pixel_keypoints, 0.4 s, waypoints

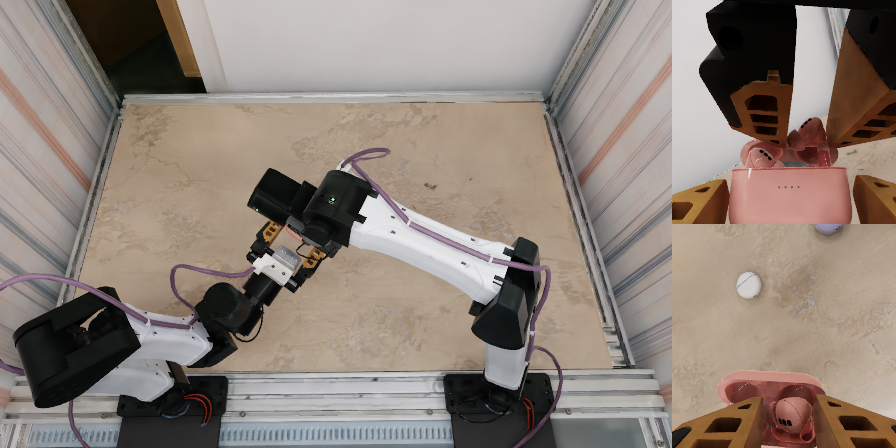R -33 -5 831, -5 -4 100, 80 59 7, 22. L -63 19 845, 55 -80 25, 82 57 -1, 60. Camera 962, -1 -49 -87

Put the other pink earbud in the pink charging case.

R480509504471493504489513504 L424600499473525500456506499
